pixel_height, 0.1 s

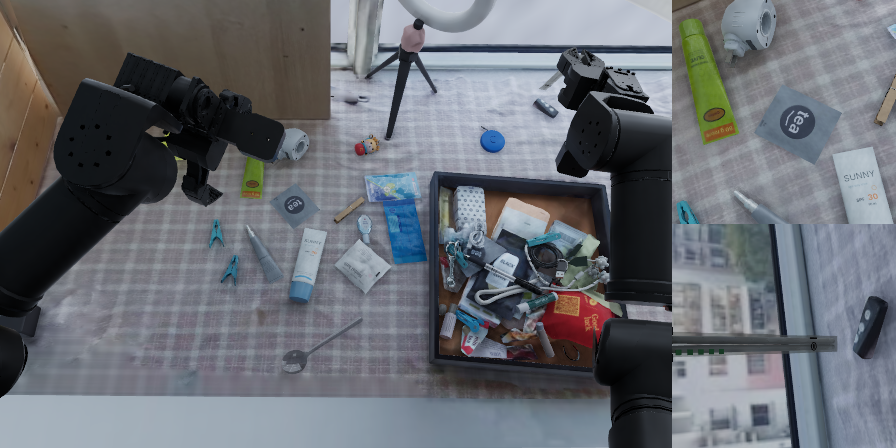R 443 668 641, 24 44 87, -96 0 26, 12. L -153 664 418, 6 95 32, -37 32 -87, 108. Camera 863, 1 91 42, 100 -2 0

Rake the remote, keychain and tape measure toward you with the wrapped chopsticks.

R575066183499500500488 L232160199500500500500
